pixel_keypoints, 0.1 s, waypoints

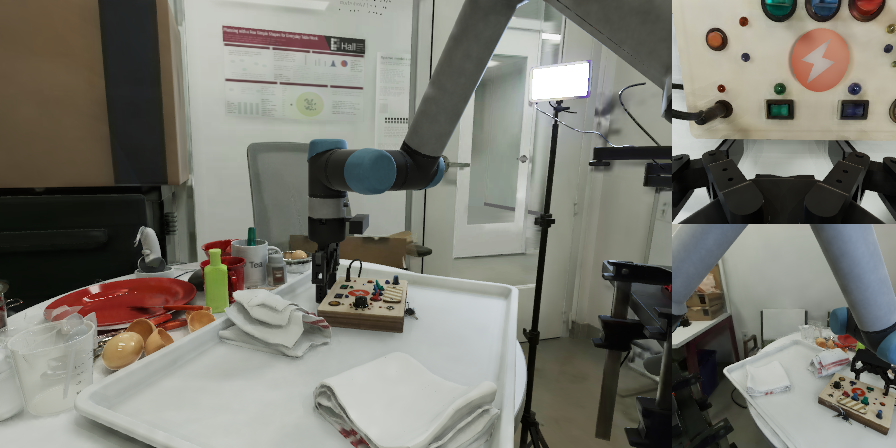R -19 137 808, -1 99 17, -21 16 -96, 76. Camera 296, 0 -99 -17

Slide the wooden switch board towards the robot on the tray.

R504511504511587505496610502
